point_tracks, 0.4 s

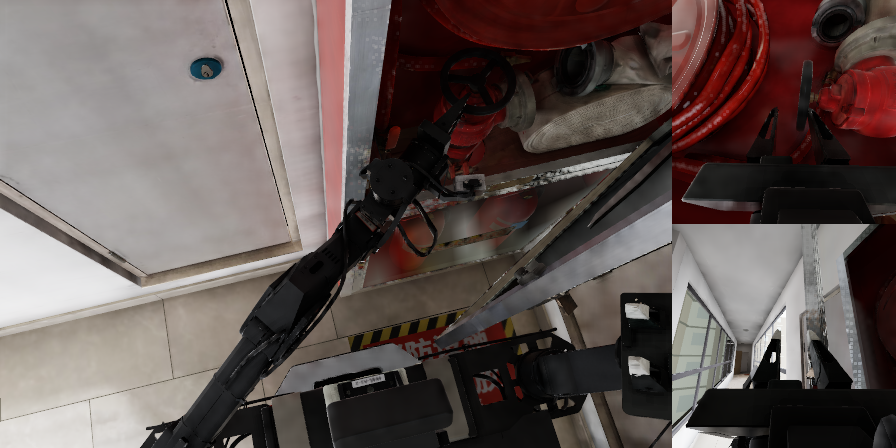R 238 90 408, -60 -34 -72, 16 -94 31, 31. L 188 -175 780, 62 -79 5, 13 16 98, 36. Camera 862, 0 -32 -95
0: (659.7, 360.4, 0.494)
1: (637.0, 370.5, 0.400)
2: (636.0, 305.3, 0.416)
10: (411.8, 170.2, 0.774)
11: (458.3, 115.3, 0.808)
12: (462.2, 101.0, 0.752)

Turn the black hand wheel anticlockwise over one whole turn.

0: (659.7, 360.4, 0.495)
1: (637.0, 371.1, 0.400)
2: (635.9, 304.7, 0.416)
10: (421.6, 175.0, 0.781)
11: (470.6, 124.0, 0.816)
12: (475.8, 109.7, 0.761)
